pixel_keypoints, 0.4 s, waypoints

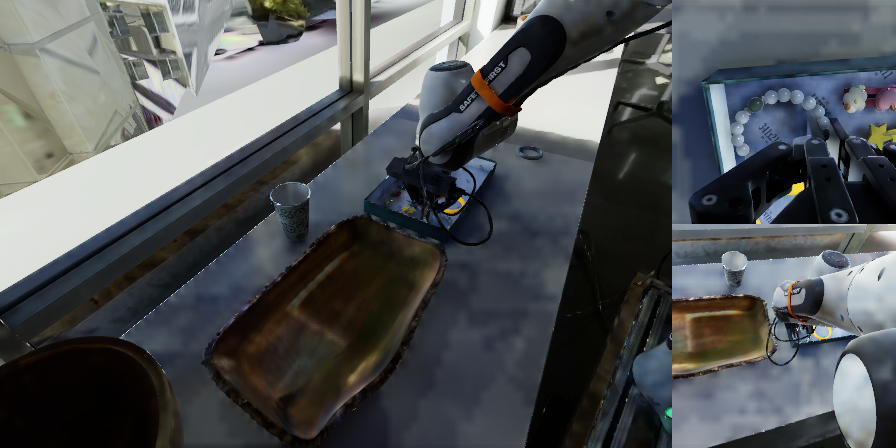R 217 -21 856, 6 74 67, -77 -39 50, 11. Camera 574, -4 -75 -66

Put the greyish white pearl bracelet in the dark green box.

R595425502593490504586486498
